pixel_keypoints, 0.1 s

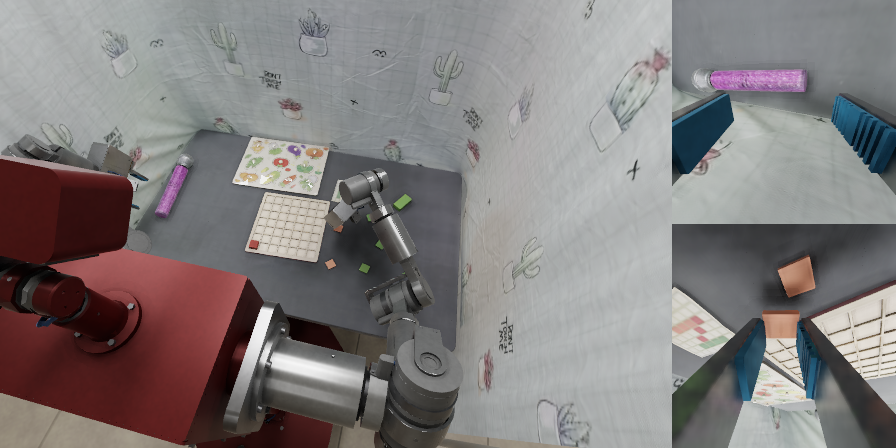R 2 -30 1012, -31 22 92, -65 66 -38, 23. L -553 -88 934, 7 20 98, -19 97 -18, 74. Camera 910, 0 -50 -86

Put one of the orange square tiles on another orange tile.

R515469501504481498498492501 L271433501298478500308430501
